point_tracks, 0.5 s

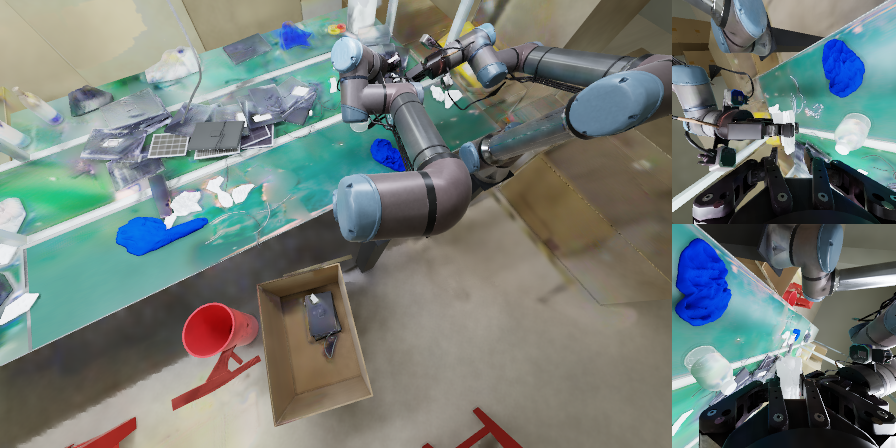R 216 -490 892, -89 39 24, -19 18 -97, 30. L 184 -514 864, 52 -32 79, -74 29 61, 46. Camera 1728, 0 -38 -93
0: (429.8, 68.2, 0.863)
1: (396.5, 88.8, 0.916)
2: (397.2, 83.9, 0.869)
10: (375.4, 68.9, 0.769)
11: (381.2, 80.9, 0.884)
12: (397.8, 68.6, 0.844)

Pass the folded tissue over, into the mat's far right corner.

0: (430.8, 67.2, 0.861)
1: (397.5, 86.5, 0.900)
2: (397.8, 84.5, 0.881)
10: (374.0, 68.0, 0.760)
11: (382.0, 78.9, 0.870)
12: (394.7, 69.4, 0.840)
